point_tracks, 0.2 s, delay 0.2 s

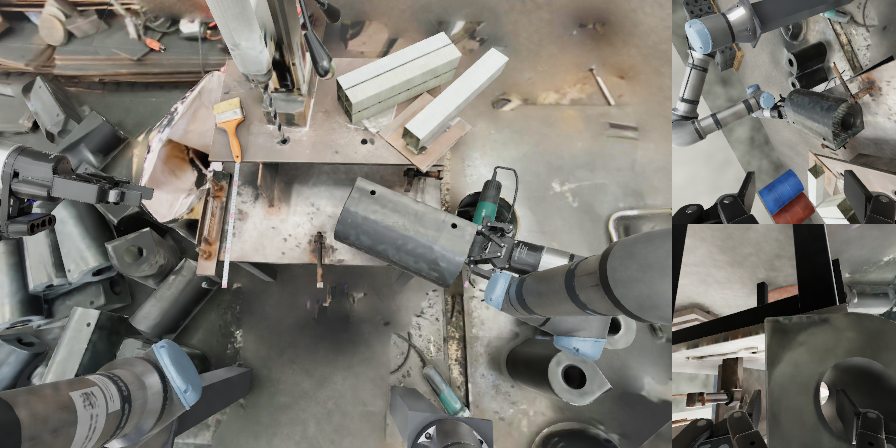R 305 44 830, -79 -24 56, -47 83 -30, 66. L -311 -44 558, 93 20 32, -28 -20 94, 78. Camera 893, -5 -31 -95
0: (515.7, 256.6, 0.762)
1: (468.2, 227.1, 0.843)
2: (455.5, 257.3, 0.817)
10: (58.3, 179.2, 0.520)
11: (152.2, 193.6, 0.604)
12: (137.6, 201.0, 0.513)

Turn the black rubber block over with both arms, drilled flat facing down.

0: (528.6, 259.5, 0.748)
1: (479.1, 229.1, 0.828)
2: (466.4, 260.0, 0.802)
10: (154.4, 182.5, 0.578)
11: (228.2, 195.5, 0.660)
12: (226.8, 201.1, 0.568)
